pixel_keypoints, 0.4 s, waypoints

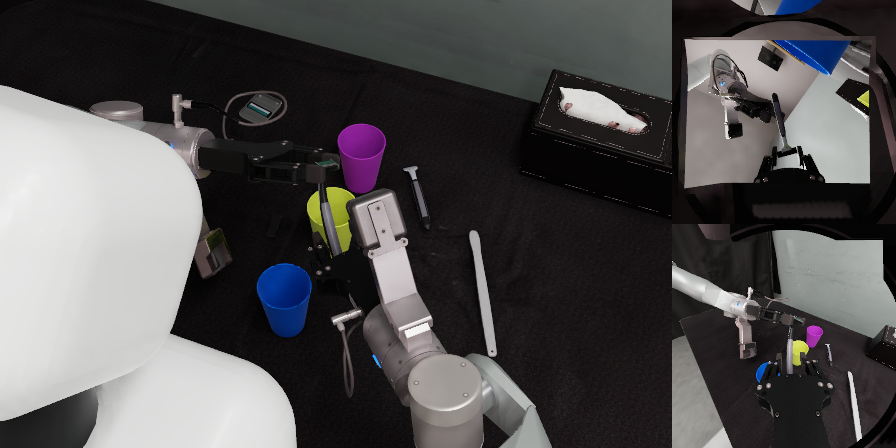R 2 14 927, -35 -55 76, 93 -29 22, 33. L -16 -60 937, 94 14 -31, 34 -30 89, 39. Camera 938, 0 -60 -80

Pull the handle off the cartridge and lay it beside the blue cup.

R538610515475518514517498513 L385397500488412482482419519
